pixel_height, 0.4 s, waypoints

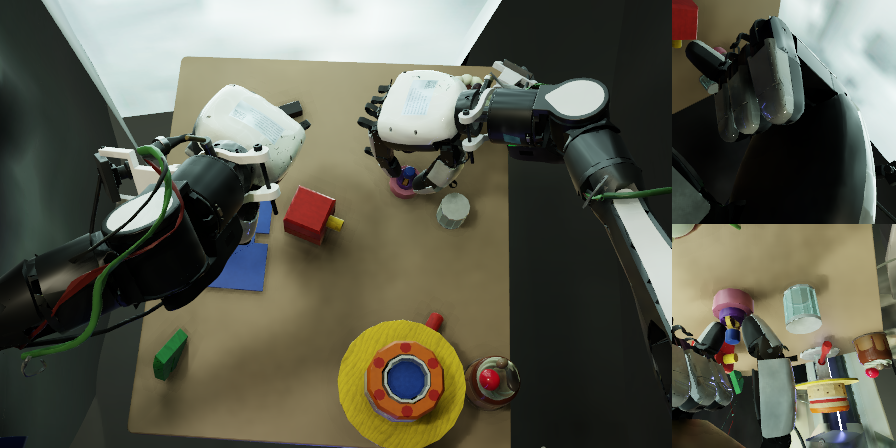R 109 843 337, -36 69 -63, 86 -2 -52, 16, tips 44 94 64, 45 52 70, 22 75 5, 35 74 -9, 46 75 -28. L -72 713 254, 35 90 -27, 37 14 92, 26, tips 39 -100 72, 39 -48 73, 22 -73 14, 36 -74 -2, 50 -73 -16. Camera 870, 3 95 31, 100 -3 0

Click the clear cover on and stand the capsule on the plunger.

R406177030499499500514t500503501i500498501 L245203157500500500506t500500500i500499500
